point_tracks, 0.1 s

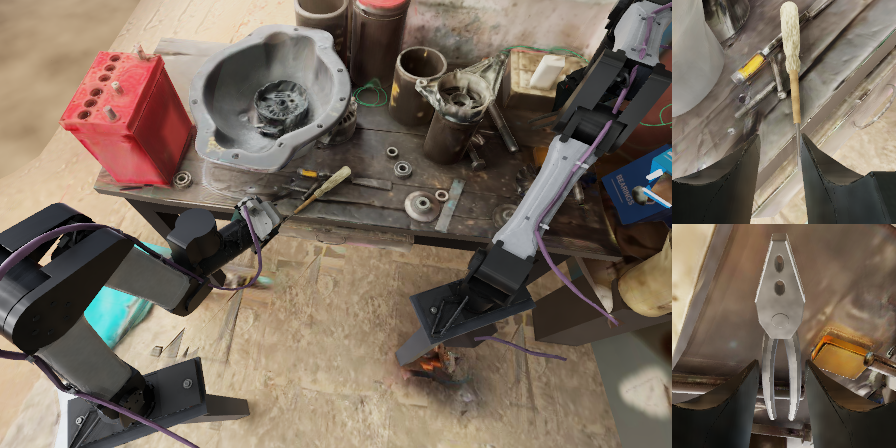R 526 -257 841, 16 39 91, 32 85 -42, 34. L -119 -22 740, 69 -53 49, 61 79 0, 29. Camera 702, 0 -46 -89
0: (587.6, 73.1, 0.732)
1: (556.8, 104.4, 0.852)
2: (570.5, 121.2, 0.830)
10: (228.4, 246.1, 0.681)
11: (285.1, 222.7, 0.740)
12: (270.4, 203.4, 0.740)

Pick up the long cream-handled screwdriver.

0: (584.9, 74.9, 0.724)
1: (558.0, 112.0, 0.837)
2: (563.1, 118.3, 0.828)
10: (234.9, 244.0, 0.691)
11: (290.4, 221.0, 0.750)
12: (275.5, 201.7, 0.750)
